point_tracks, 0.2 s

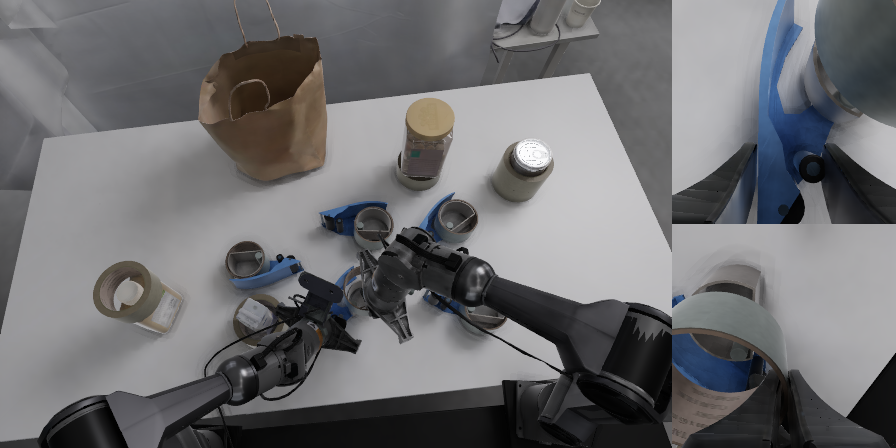R 69 148 756, -12 48 87, 40 82 -40, 3. L -13 175 821, 27 -6 96, 90 38 -23, 34. Camera 871, -6 -41 -91
0: (391.1, 283.8, 0.652)
1: (372.3, 302.6, 0.761)
2: (378.1, 314.6, 0.751)
10: (308.1, 335.5, 0.705)
11: (341.9, 322.3, 0.815)
12: (316.5, 310.1, 0.827)

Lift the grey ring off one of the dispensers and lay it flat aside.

0: (410.5, 266.7, 0.649)
1: (391.6, 288.5, 0.758)
2: (396.6, 298.8, 0.749)
10: (308.1, 335.6, 0.705)
11: (339.1, 321.1, 0.816)
12: (319.0, 311.4, 0.826)
